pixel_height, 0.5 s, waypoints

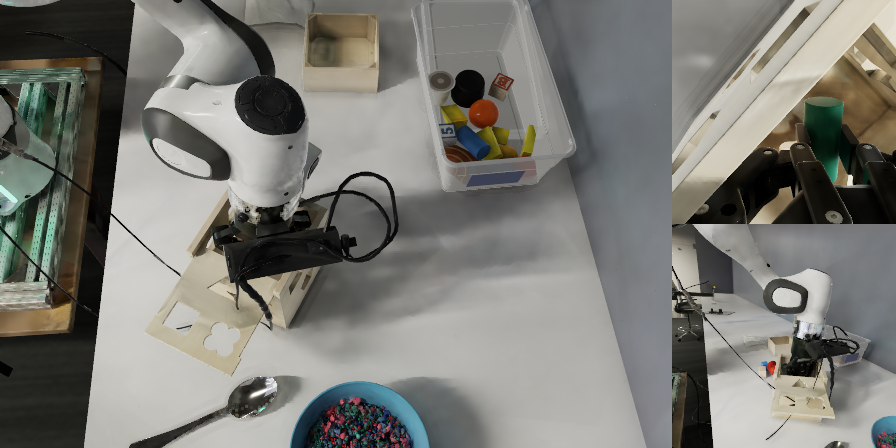R -108 827 376, -13 99 -2, -95 -13 -28, 27. Camera 884, 0 89 46, 100 0 0

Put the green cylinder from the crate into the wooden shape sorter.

R259259049497500498473
